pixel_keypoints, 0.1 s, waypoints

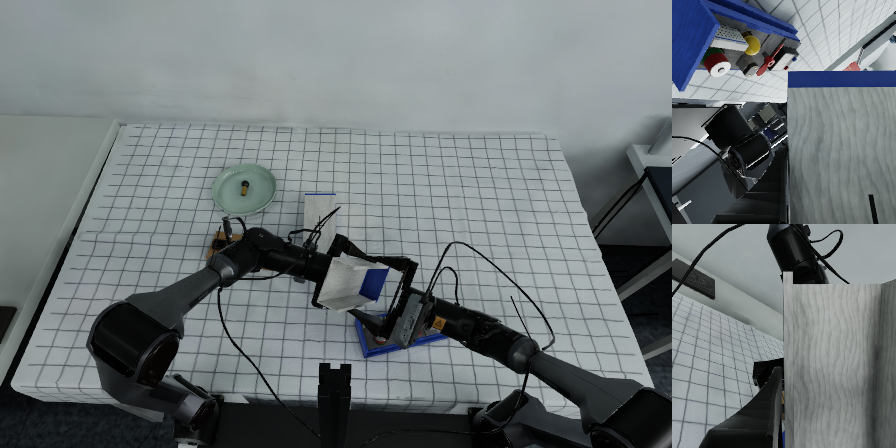R 46 108 734, -92 -36 16, 35 -93 -8, 95. L 50 110 804, 89 30 33, 34 -94 -6, 82. Camera 928, 1 -56 -83

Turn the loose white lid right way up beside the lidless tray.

R616637495539633506569545501 L469548520532547514512605529
